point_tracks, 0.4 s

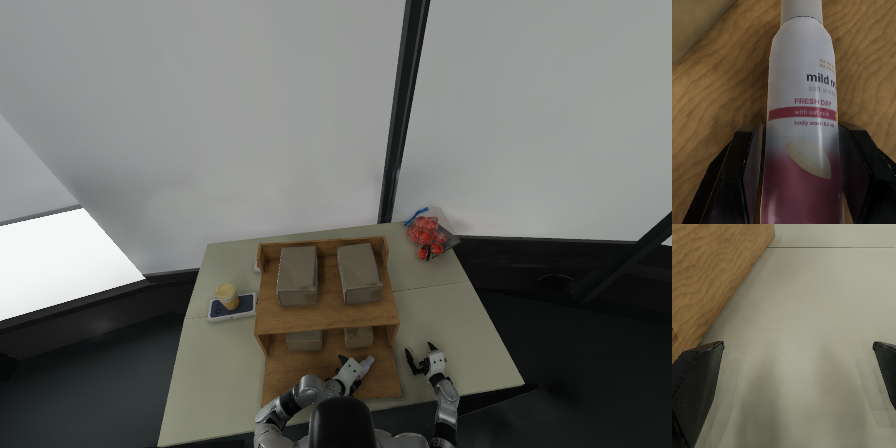R 286 432 982, -29 -52 80, 96 -18 23, 81. L 64 495 919, 51 14 85, 70 51 -51, 36. Camera 1043, -1 -70 -71
0: (438.3, 381.4, 0.885)
1: (405.1, 352.3, 0.970)
2: (430.9, 344.1, 0.993)
10: (336.9, 388.8, 0.817)
11: (362.1, 382.6, 0.905)
12: (349.4, 369.1, 0.933)

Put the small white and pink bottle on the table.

10: (320.2, 386.8, 0.801)
11: (348.6, 382.1, 0.883)
12: (340.4, 371.6, 0.907)
